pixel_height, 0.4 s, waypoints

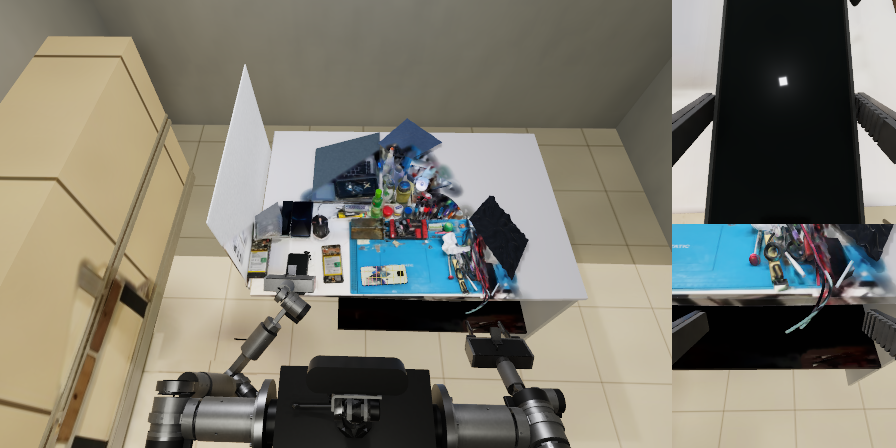R 439 1214 398, 4 61 79, 100 -3 -4, 92. L -163 1316 611, 2 83 56, 100 0 -4, 78. Camera 1346, -1 84 54, 100 1 0

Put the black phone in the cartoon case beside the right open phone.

R484325132 L300277027500497500460
